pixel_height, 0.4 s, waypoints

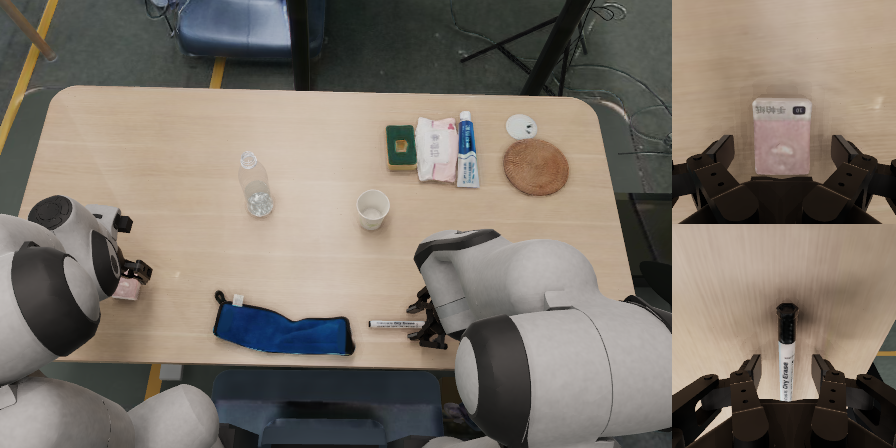R 178 1118 266, -46 89 1, -1 0 -100, 45. L -437 1102 357, 0 100 0, 99 0 -11, 85. Camera 1142, 1 92 40, 100 -1 0

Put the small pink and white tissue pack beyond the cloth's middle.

R415323024500500500500 L126279026500500500501
